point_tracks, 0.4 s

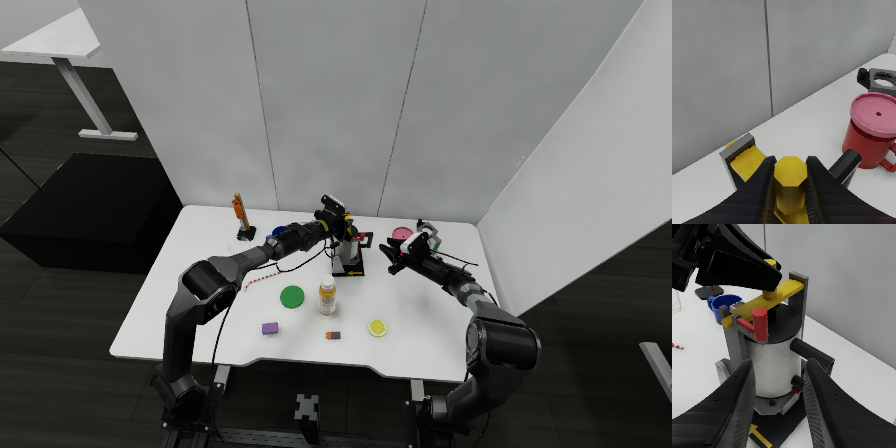R 149 60 877, -69 -37 62, 70 -55 45, 26. L 34 -11 940, 58 -20 79, 74 54 -40, 16. Camera 938, 3 -63 -77
0: (423.3, 263.3, 0.802)
1: (382.3, 249.3, 0.866)
2: (392.3, 240.1, 0.887)
10: (323.5, 228.6, 0.845)
11: (351.3, 223.6, 0.933)
12: (342.7, 217.5, 0.947)

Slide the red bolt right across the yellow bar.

0: (413.7, 260.8, 0.812)
1: (372.9, 247.9, 0.872)
2: (382.4, 238.6, 0.894)
10: (323.5, 228.6, 0.845)
11: (349.4, 222.2, 0.936)
12: (344.5, 218.8, 0.944)
